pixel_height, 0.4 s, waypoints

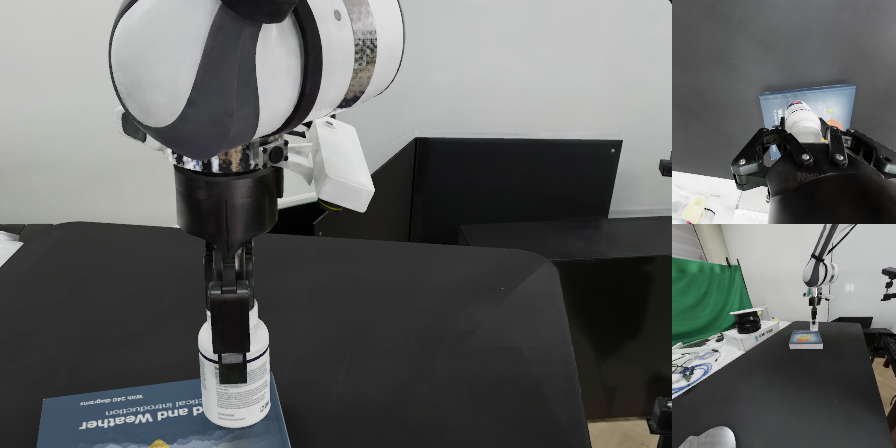R -83 403 568, -2 100 -3, 11 -2 -99, 56. Camera 535, 0 45 89, 100 0 0

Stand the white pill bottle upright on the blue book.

R190378135503502498460
